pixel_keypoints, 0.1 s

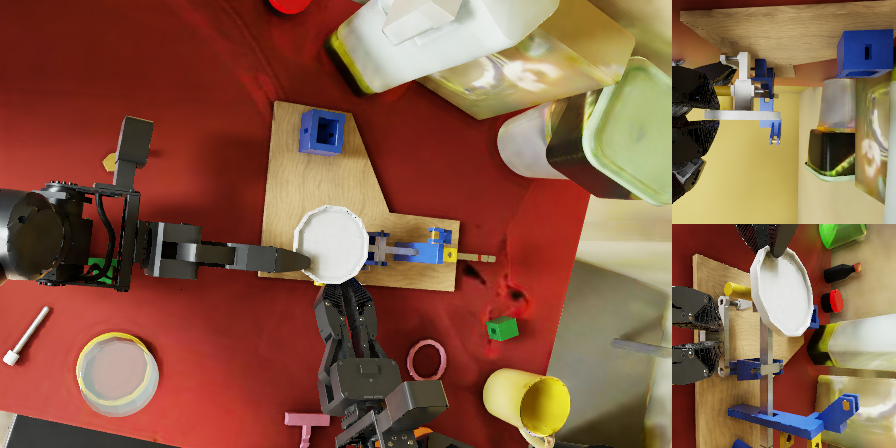R 4 67 898, -17 -84 51, 90 8 43, 9. L -42 42 811, 93 10 36, 36 -1 -93, 9. Camera 868, 37 -1 -93

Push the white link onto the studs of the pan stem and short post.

R522716501496577503511579498 L355542500466557505460556495
